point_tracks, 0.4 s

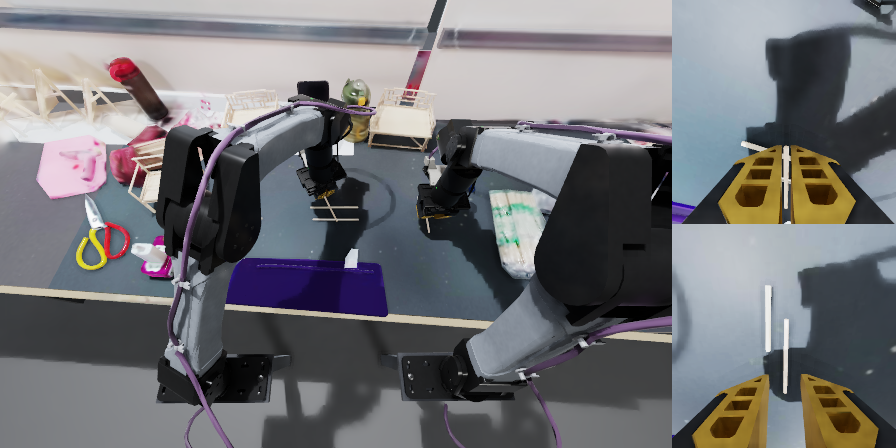R 237 -26 609, 1 42 91, 100 0 -1, 22. L -33 -81 636, 1 43 90, 91 -38 17, 3. Camera 563, 0 -46 -89
0: (450.6, 187.1, 0.500)
1: (422.0, 213.8, 0.609)
2: (438.9, 213.8, 0.608)
10: (320.1, 163.0, 0.527)
11: (327.4, 191.5, 0.638)
12: (319.4, 194.6, 0.634)

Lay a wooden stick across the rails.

0: (447.6, 190.6, 0.518)
1: (420.1, 217.6, 0.624)
2: (437.0, 218.0, 0.624)
10: (317.1, 166.7, 0.538)
11: (323.6, 195.5, 0.647)
12: (316.6, 198.1, 0.643)
